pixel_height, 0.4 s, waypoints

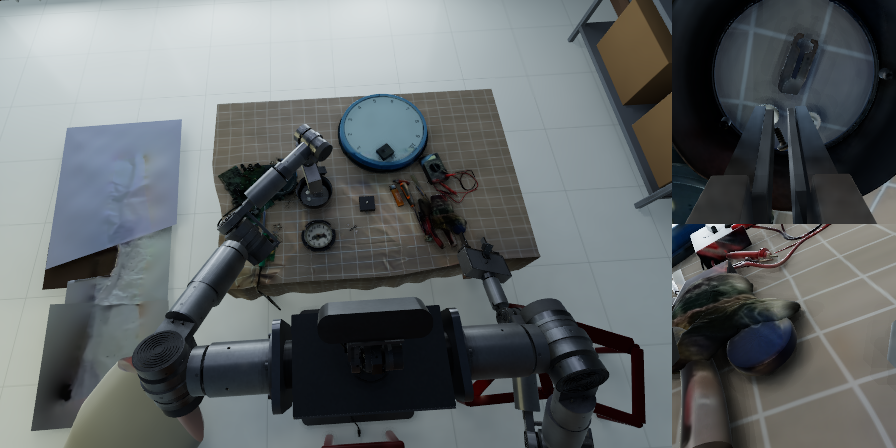R 447 1163 401, -5 38 92, 93 34 -9, 80. L -104 1140 603, 1 100 0, 31 0 -95, 5. Camera 1213, -2 93 37, 100 2 0

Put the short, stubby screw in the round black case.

R473239049500500500500 L316187023500500501495
